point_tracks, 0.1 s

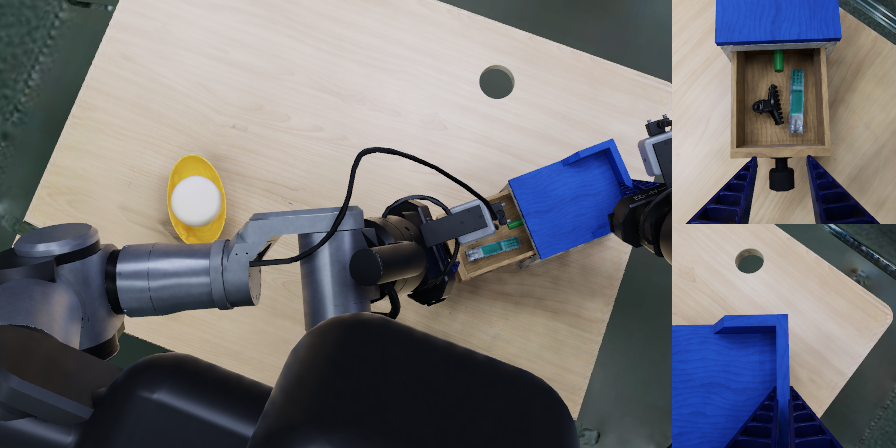R 359 -48 1106, -21 -41 89, 94 -35 6, 9. L 139 29 1108, 54 -6 84, 34 93 -16, 41. Camera 1226, 0 -16 -99
0: (680.7, 224.3, 0.999)
1: (616.5, 188.8, 1.105)
2: (638.2, 180.7, 1.107)
10: (401.7, 256.1, 1.007)
11: (457.4, 270.8, 1.103)
12: (439.7, 224.8, 1.112)

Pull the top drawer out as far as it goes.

0: (680.5, 224.3, 0.999)
1: (619.9, 187.5, 1.105)
2: (634.8, 182.0, 1.107)
10: (411.4, 251.8, 1.002)
11: (464.4, 268.2, 1.099)
12: (446.3, 221.4, 1.109)
